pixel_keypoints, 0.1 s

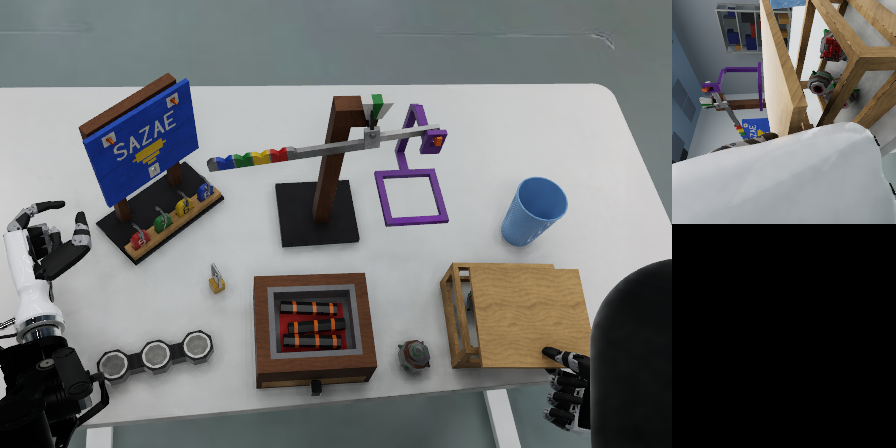R 274 171 851, -54 -68 49, -5 61 79, 6, tips -44 128 181, -48 159 200, -49 123 148, -68 130 137, -88 137 128. L -353 -18 850, 47 -85 26, -88 -42 21, 25, tips 36 113 189, 39 175 200, 43 125 148, 65 130 140, 85 134 133. Camera 850, 13 -50 -86

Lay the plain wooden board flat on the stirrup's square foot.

R773801497708683499704694494i500500500 L183597500222468501251491500t500500500i500499500
